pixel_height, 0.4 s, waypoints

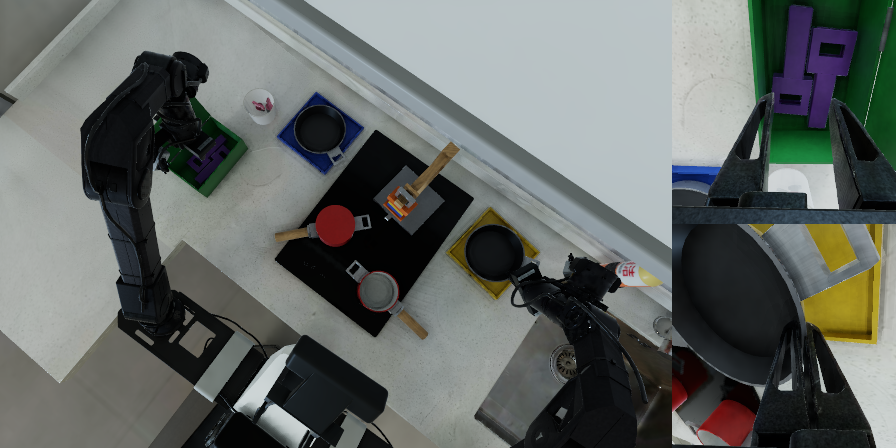R 389 818 18, -14 91 39, 49 40 -77, 3. L -311 775 293, -12 98 -15, -79 0 61, 31. Camera 900, 0 99 17, 100 0 0

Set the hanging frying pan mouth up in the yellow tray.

R517277072500507507497 L196152122500500500499
